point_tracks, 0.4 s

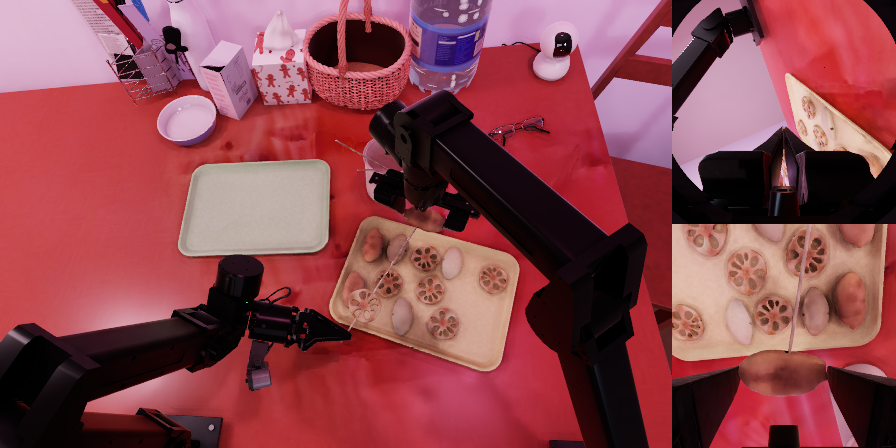R 144 -11 735, 17 42 89, -87 -35 33, 71. L 12 170 687, 97 21 14, -18 17 97, 1. Camera 778, -9 -49 -87
0: (423.6, 180.4, 0.628)
1: (449.8, 227.2, 0.720)
2: (397.9, 208.0, 0.751)
10: (266.9, 320.4, 0.671)
11: (342.6, 333.8, 0.698)
12: (345.3, 334.8, 0.677)

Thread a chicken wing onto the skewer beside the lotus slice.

0: (399.2, 216.5, 0.613)
1: (427.8, 259.0, 0.706)
2: (377.9, 238.9, 0.735)
10: (266.9, 320.7, 0.670)
11: (342.7, 334.7, 0.696)
12: (345.1, 335.6, 0.677)
